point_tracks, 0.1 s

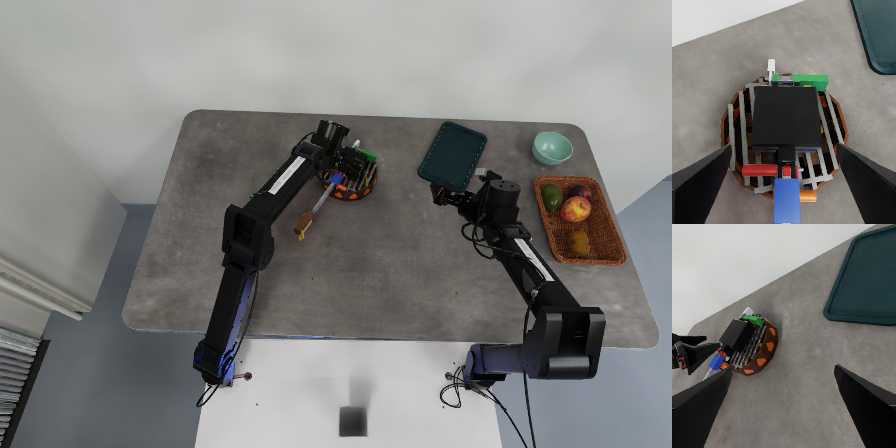R 280 -82 959, -38 -44 81, 81 26 52, 88. L 17 -178 1072, 32 -12 94, 87 44 -24, 86. Camera 979, 2 -49 -87
0: (477.9, 211.5, 0.861)
1: (431.1, 185.6, 0.930)
2: (458.9, 198.2, 0.987)
10: (327.6, 159.8, 0.959)
11: (358.2, 169.2, 1.059)
12: (325.9, 154.3, 1.084)

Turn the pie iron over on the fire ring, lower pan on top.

0: (478.0, 211.4, 0.861)
1: (431.2, 185.5, 0.930)
2: (459.0, 198.2, 0.987)
10: (319.9, 160.9, 0.936)
11: (352.0, 170.8, 1.037)
12: (318.8, 155.2, 1.062)
